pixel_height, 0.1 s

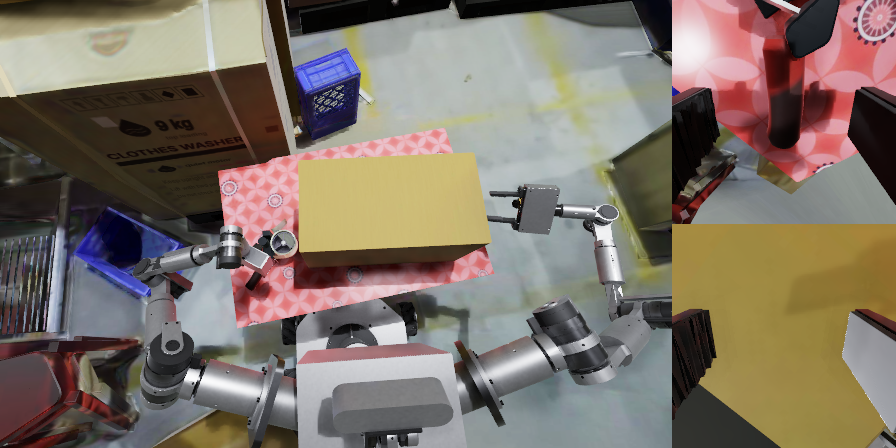R 488 921 330, -95 26 17, 4 64 -77, 72. L -266 1009 153, -6 99 -13, 89 -1 -46, 72. Camera 1116, 0 96 28, 100 0 0

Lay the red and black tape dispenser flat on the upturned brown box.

R492206195500500500501 L255269095501500500501
